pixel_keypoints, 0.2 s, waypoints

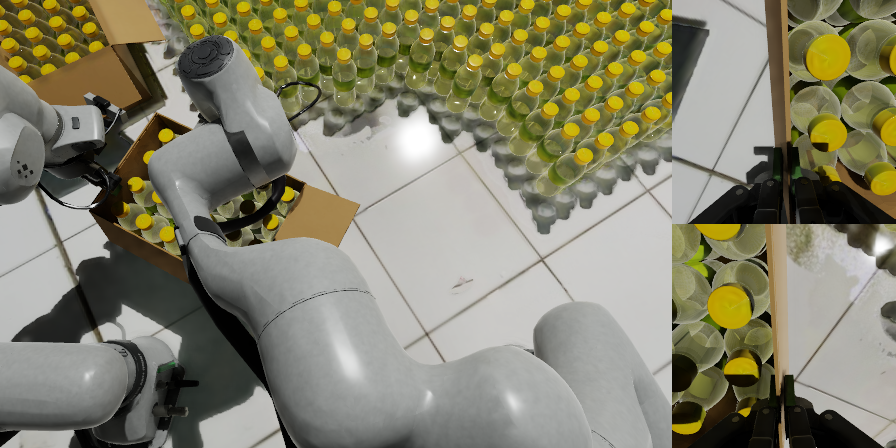R -109 -99 809, 12 27 95, 46 -86 19, 8. L -430 -72 813, 5 30 95, 89 43 -18, 9. Camera 925, -3 -28 -96

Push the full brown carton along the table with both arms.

R408377486423428489429415488 L217392491263438494255432491
